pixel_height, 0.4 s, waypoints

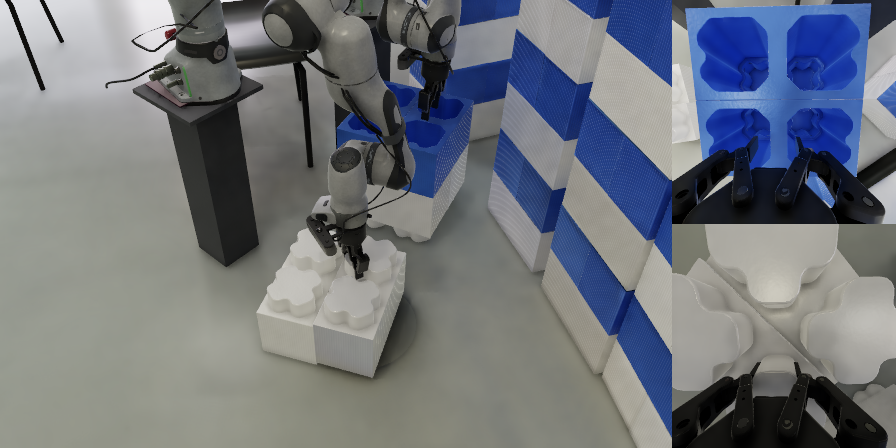R 2 1173 1143, 3 100 3, -43 -1 90, 55. L 228 975 1555, -5 100 2, 48 1 87, 64. Camera 1353, -2 67 75, 100 4 0

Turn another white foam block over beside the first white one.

R354269176500499499460 L431119352501498500501
